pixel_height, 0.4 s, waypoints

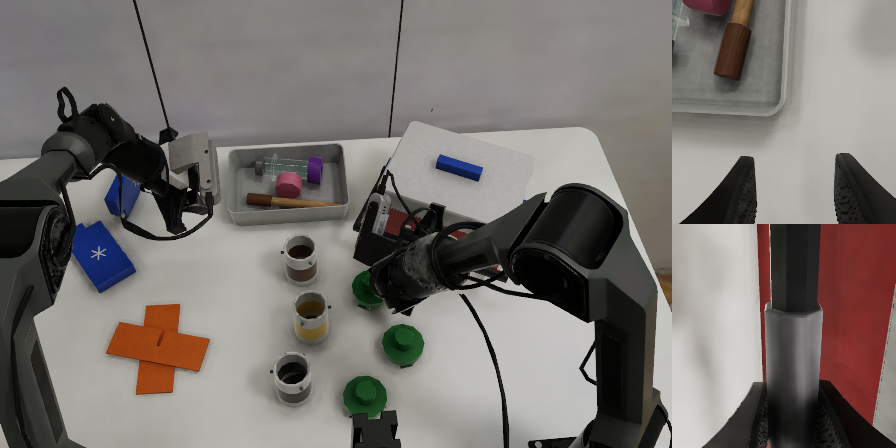R 139 850 566, 29 70 65, 27 -71 64, 18. L -202 801 632, 42 88 23, 17 18 -97, 31. Camera 919, 0 81 59, 100 0 0

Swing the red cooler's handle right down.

R426256057500498500482 L203197118500500500501
